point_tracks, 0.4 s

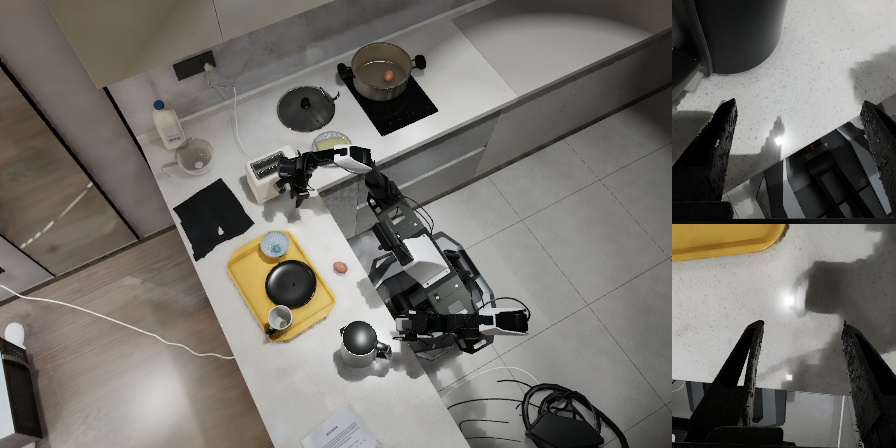R -160 -92 2095, -25 68 69, -41 -72 56, 46. L 209 367 1886, -73 17 66, 0 -97 25, 73. Camera 1967, 0 -45 -89
0: (301.7, 178.5, 2.011)
1: (298.7, 206.6, 2.076)
2: (292.5, 195.1, 2.113)
10: (422.9, 325.3, 1.808)
11: (394.2, 313.6, 1.898)
12: (394.9, 340.2, 1.875)

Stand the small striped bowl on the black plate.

0: (281.6, 197.9, 2.000)
1: (278.5, 226.3, 2.059)
2: (272.1, 215.2, 2.095)
10: (422.9, 325.2, 1.808)
11: (394.2, 313.5, 1.898)
12: (394.9, 340.1, 1.875)
